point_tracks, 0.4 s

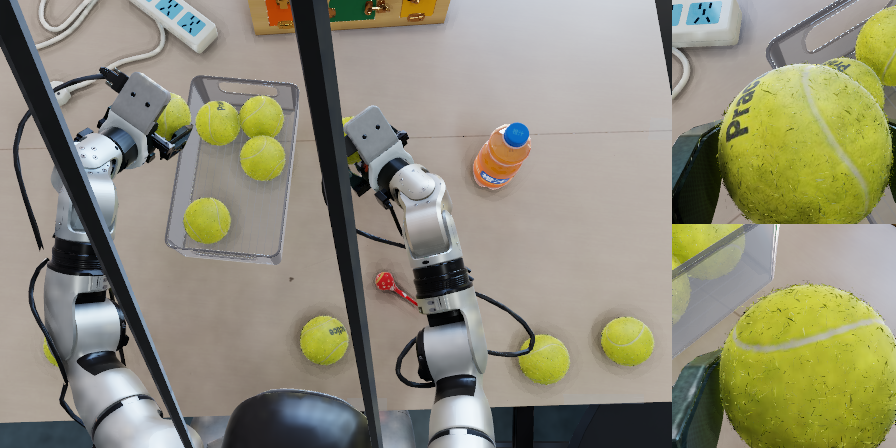R 22 -115 904, -49 -52 70, 79 -60 12, 62. L -221 -143 864, 33 -49 80, 82 58 2, 62. Camera 932, 0 -26 -97
0: (401.3, 181.6, 0.820)
1: (328.2, 157.2, 0.899)
2: (375.7, 122.4, 0.908)
10: (111.3, 152.1, 0.767)
11: (192.7, 132.9, 0.864)
12: (141.3, 96.5, 0.863)

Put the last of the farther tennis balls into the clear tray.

0: (401.3, 181.5, 0.820)
1: (333.6, 153.3, 0.900)
2: (370.5, 126.3, 0.907)
10: (147.4, 155.9, 0.758)
11: (212.6, 154.0, 0.869)
12: (181.9, 115.2, 0.863)
